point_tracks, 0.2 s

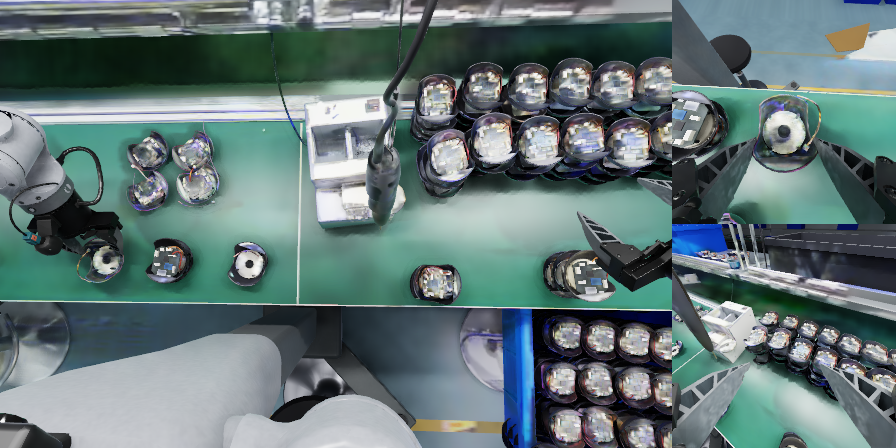R 332 -27 466, -34 -62 71, 88 -47 1, 82. L -431 46 726, 8 60 80, -100 7 5, 66. Camera 749, -6 -13 -99
0: (720.5, 272.8, 0.380)
1: (578.2, 221.7, 0.465)
2: (653.3, 181.2, 0.466)
10: (61.7, 208.3, 0.631)
11: (80.8, 250.6, 0.729)
12: (125.8, 247.5, 0.724)

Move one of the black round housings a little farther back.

10: (65.3, 209.3, 0.643)
11: (94.6, 250.3, 0.740)
12: (117.7, 248.4, 0.737)
